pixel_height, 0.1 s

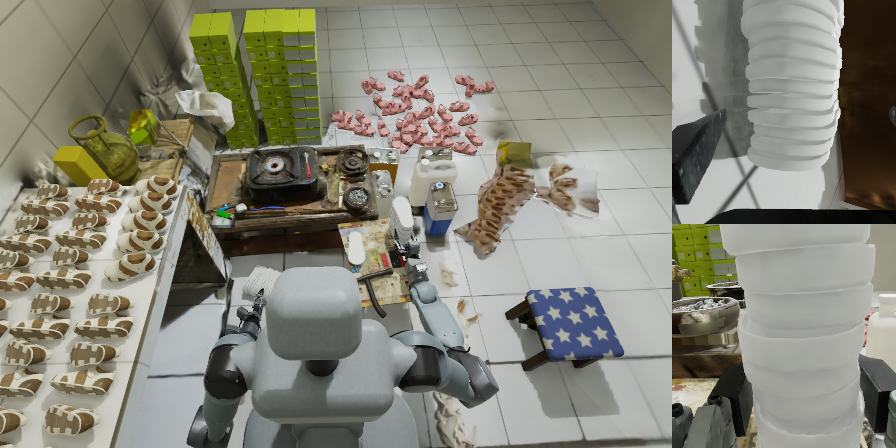R 259 1234 776, -17 1 99, 99 -1 17, 55. L -354 1506 585, 6 49 87, 16 -87 47, 101. Camera 1580, -1 84 55, 100 1 0

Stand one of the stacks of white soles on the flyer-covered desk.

R401230339500500500459 L263297074500500500501
